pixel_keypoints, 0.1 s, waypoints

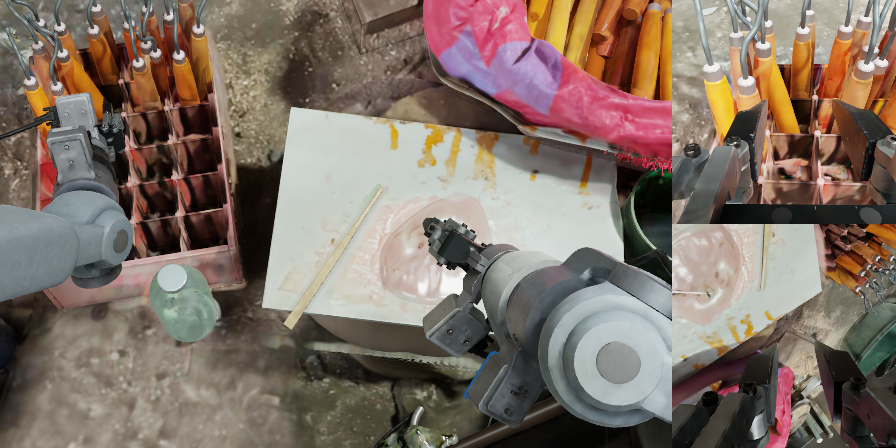R 103 6 835, -28 -29 91, -80 -46 -39, 25. L -341 -163 1152, -22 -59 78, 97 -19 13, 43. Camera 1203, 0 -44 -90

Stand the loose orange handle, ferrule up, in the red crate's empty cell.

R656571499621527500583493498 L254396499280322500232335500
